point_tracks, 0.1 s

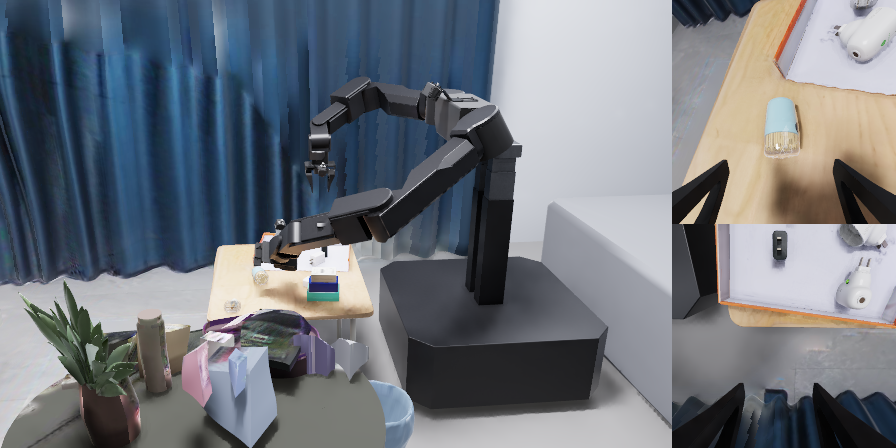R -54 -121 2141, 1 94 34, -99 4 -10, 52. L -200 120 1851, -42 39 82, 91 17 39, 81. Camera 824, 0 -94 -34
0: (319.7, 154.7, 2.099)
1: (330.7, 188.4, 2.144)
2: (309.9, 189.2, 2.137)
10: (283.1, 249.9, 1.752)
11: (284.8, 266.6, 1.870)
12: (252.6, 261.8, 1.831)

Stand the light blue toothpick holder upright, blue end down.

0: (319.7, 154.7, 2.099)
1: (330.9, 188.4, 2.144)
2: (309.6, 189.2, 2.137)
10: (280.4, 250.0, 1.757)
11: (281.9, 266.7, 1.875)
12: (249.6, 261.4, 1.835)
